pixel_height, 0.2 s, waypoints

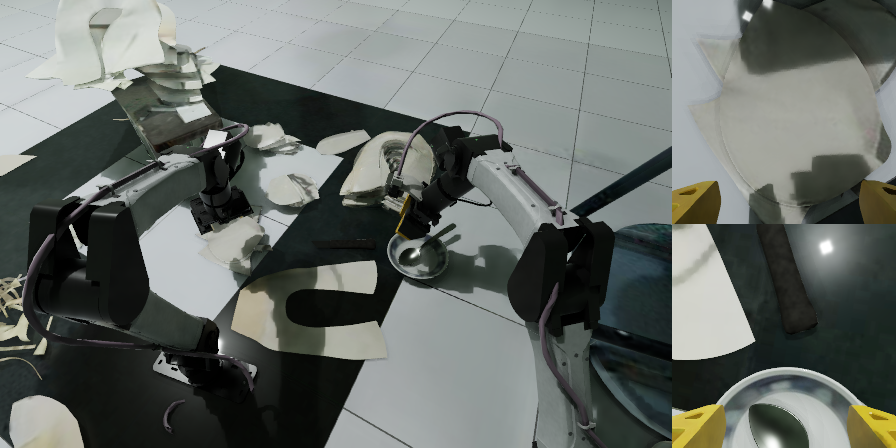R 145 584 491, -53 84 7, 28 10 95, 52. L -257 588 505, -18 93 32, 86 -1 51, 60. Camera 701, -1 77 64, 100 1 0

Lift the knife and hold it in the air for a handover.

R383222101510476511499 L225219114501499502499
